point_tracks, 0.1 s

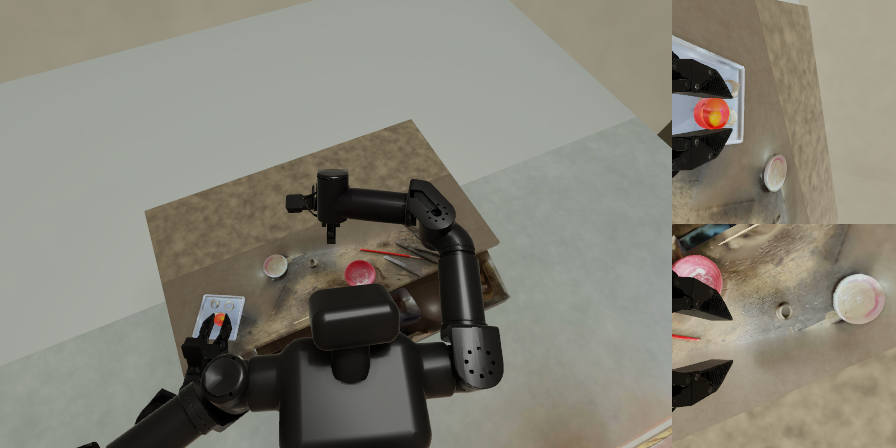R -14 33 1285, 1 48 87, 2 -87 48, 45. L -352 288 1210, 3 -58 81, 100 3 -2, 34. Camera 1254, -1 -49 -87
0: (330.9, 215.4, 1.181)
1: (331.4, 243.3, 1.270)
2: (331.9, 225.2, 1.301)
10: (208.3, 352.5, 1.112)
11: (228.7, 319.3, 1.209)
12: (211.0, 318.7, 1.210)

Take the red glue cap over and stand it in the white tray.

0: (330.9, 215.3, 1.181)
1: (331.4, 243.4, 1.269)
2: (331.9, 225.0, 1.302)
10: (206.4, 355.7, 1.122)
11: (220.8, 322.4, 1.220)
12: (214.3, 322.3, 1.220)
